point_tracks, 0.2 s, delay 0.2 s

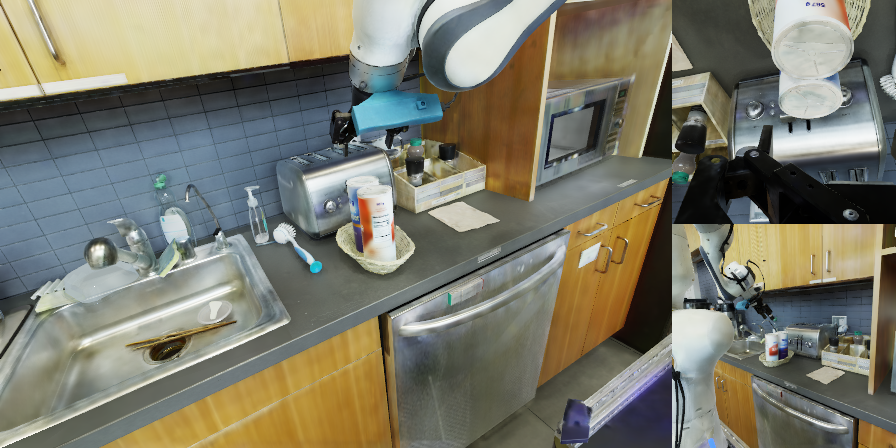R 63 -152 671, -1 50 86, -97 20 -12, 87. Camera 435, -14 -90 -42
0: (372.6, 102.3, 0.567)
1: (391.2, 146.1, 0.677)
2: (341.5, 154.8, 0.664)

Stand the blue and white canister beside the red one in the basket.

0: (375.2, 104.4, 0.563)
1: (393.5, 148.1, 0.673)
2: (343.8, 157.8, 0.659)
